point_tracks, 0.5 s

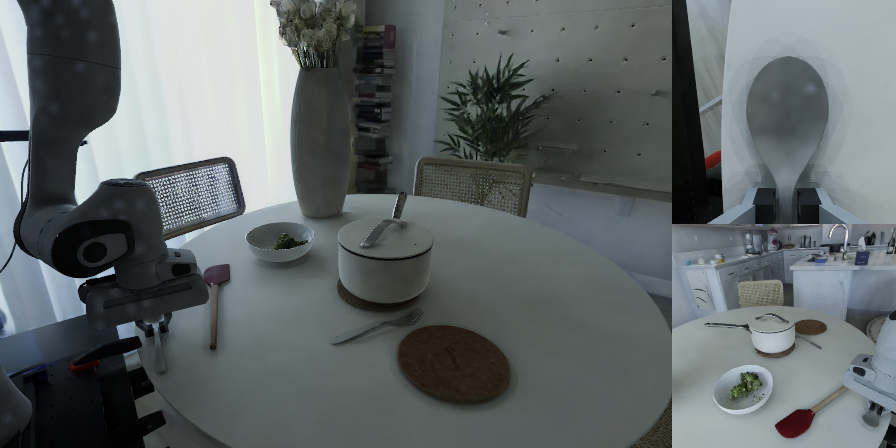R -336 195 761, 1 93 38, 90 -17 41, 12. Camera 484, -1 -92 -38
0: (144.3, 272.0, 0.715)
1: (147.1, 330.9, 0.754)
2: (165.3, 326.2, 0.767)

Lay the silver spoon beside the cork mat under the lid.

0: (161.2, 256.9, 0.691)
1: (166.6, 317.9, 0.732)
2: (178.2, 314.6, 0.741)
